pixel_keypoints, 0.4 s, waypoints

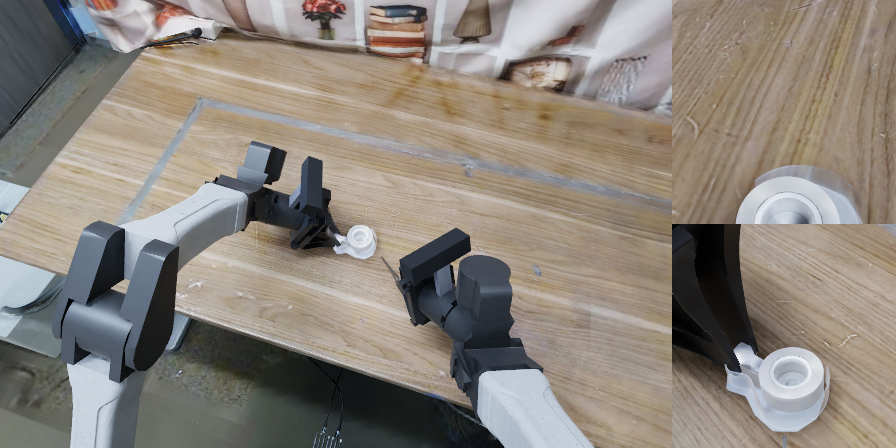R 108 98 707, -45 -41 79, 86 -44 26, 6. L -4 27 810, 88 24 41, 0 86 -52, 17. Camera 733, 0 -49 -87

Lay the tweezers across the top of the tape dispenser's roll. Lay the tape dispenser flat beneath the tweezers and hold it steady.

R615656500561594501572586499 L437497497497527507496513496
